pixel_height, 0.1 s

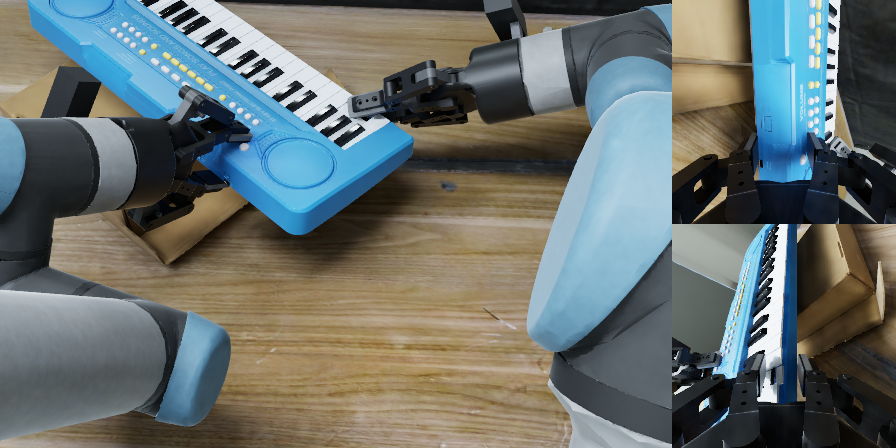R 37 671 645, -93 36 7, 36 83 42, 30. L -105 654 569, 52 62 59, 43 -79 44, 41. Camera 794, 0 80 60, 100 0 0

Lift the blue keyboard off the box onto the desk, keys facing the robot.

R375118124500508500499 L222157140500509500462
